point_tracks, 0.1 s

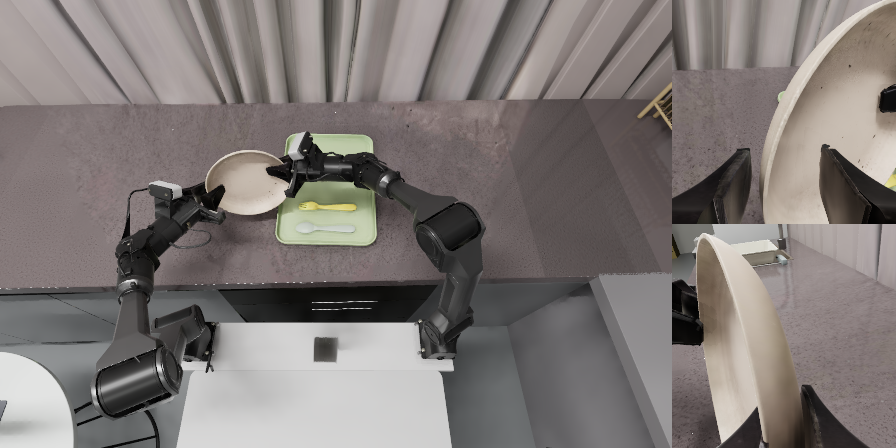R -149 -133 835, -96 -7 28, 22 -81 55, 12. L -281 -77 814, 41 -63 66, 91 27 -31, 39. Camera 829, 1 -49 -87
0: (320.8, 168.7, 0.801)
1: (270.6, 172.4, 0.826)
2: (275.0, 162.6, 0.844)
10: (176.6, 223.4, 0.735)
11: (223.9, 193.7, 0.805)
12: (203.4, 187.5, 0.823)

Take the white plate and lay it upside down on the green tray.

0: (325.3, 165.7, 0.795)
1: (277.2, 167.0, 0.832)
2: (280.0, 160.5, 0.841)
10: (170.4, 230.7, 0.724)
11: (219.6, 201.1, 0.795)
12: (198.8, 194.6, 0.814)
